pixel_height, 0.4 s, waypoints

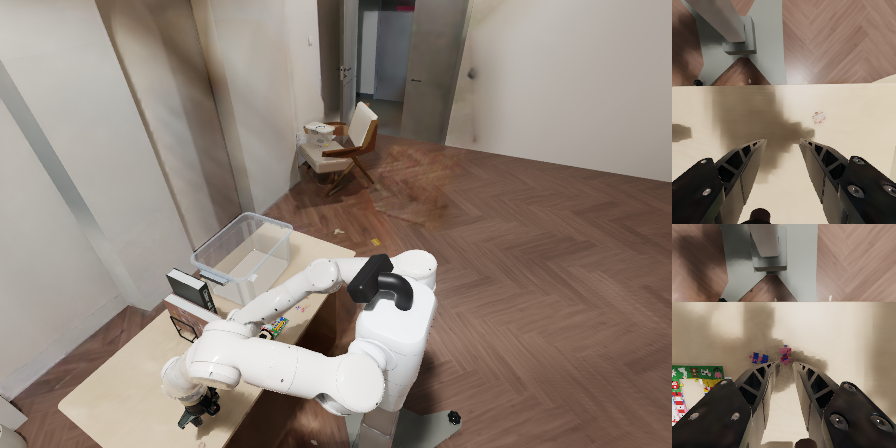R -301 1149 626, 0 100 0, -47 0 -88, 23. L -409 1097 432, 0 100 0, -47 0 -88, 39. Camera 1169, 0 61 79, 100 0 0

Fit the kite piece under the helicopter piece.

R256366012499500500501 L207414072500500500501
